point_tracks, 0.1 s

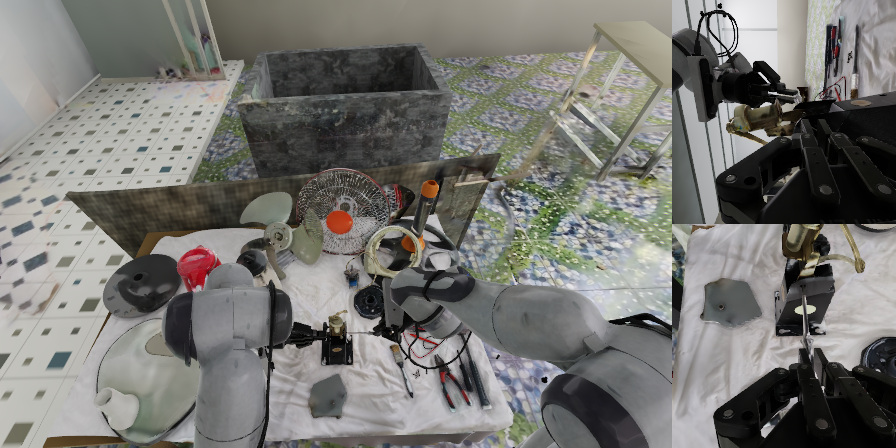R 125 321 1000, -55 58 60, 1 -72 70, 10. L -42 338 1011, 100 -2 -2, 3 69 72, 11. Camera 1108, -3 -69 -72
0: (404.6, 314.4, 0.927)
1: (378.1, 335.7, 0.989)
2: (377.3, 326.2, 1.011)
10: (282.6, 336.1, 1.013)
11: (322.3, 337.8, 1.022)
12: (321.8, 333.2, 1.000)

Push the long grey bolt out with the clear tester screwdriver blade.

0: (403.8, 314.3, 0.928)
1: (377.1, 334.0, 0.993)
2: (376.6, 327.7, 1.007)
10: (282.9, 336.3, 1.012)
11: (322.6, 337.5, 1.016)
12: (322.2, 334.5, 1.002)
